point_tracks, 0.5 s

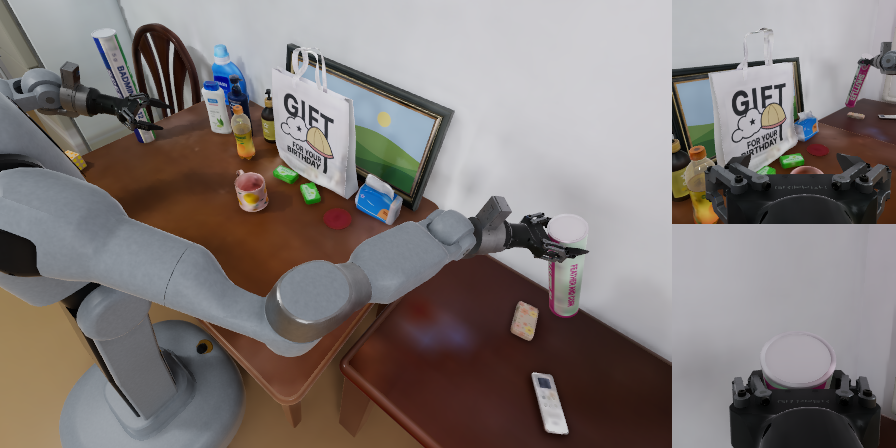R 506 29 745, 98 4 17, 8 76 -65, 68. L -467 -296 985, 95 15 26, 6 76 -65, 101. Camera 867, 4 -65 -75
0: (525.4, 235.8, 0.725)
1: (566.1, 222.1, 0.773)
2: (587.7, 254.9, 0.716)
10: (119.9, 107.2, 0.954)
11: (162.3, 130.2, 0.946)
12: (173.2, 105.7, 1.025)

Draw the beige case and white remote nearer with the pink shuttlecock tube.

0: (523.6, 237.8, 0.732)
1: (568.6, 231.1, 0.767)
2: (580.1, 248.5, 0.737)
10: (119.9, 107.3, 0.954)
11: (162.3, 130.3, 0.946)
12: (173.2, 105.8, 1.025)
